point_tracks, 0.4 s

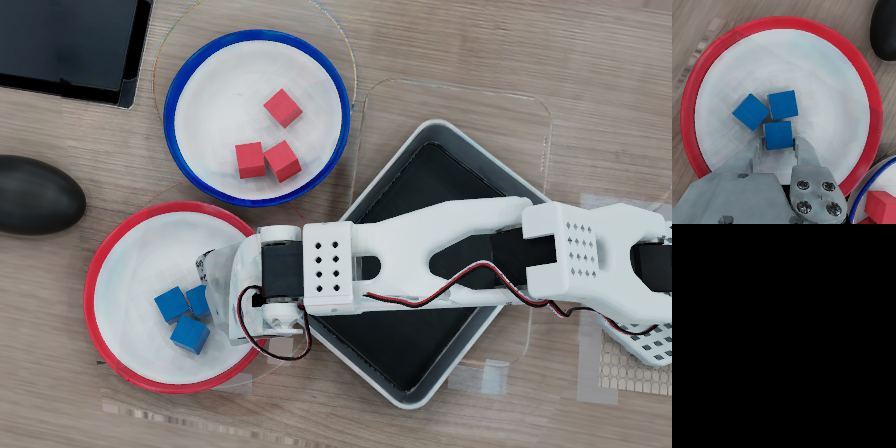R -92 49 649, -36 18 91, -32 -95 6, 21. Camera 666, 0 -20 -98
0: (259.3, 268.2, 0.539)
1: (222.6, 315.4, 0.647)
2: (205.8, 264.2, 0.650)

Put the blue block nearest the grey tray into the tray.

0: (272.5, 243.7, 0.515)
1: (230.6, 287.8, 0.624)
2: (219.5, 250.5, 0.626)
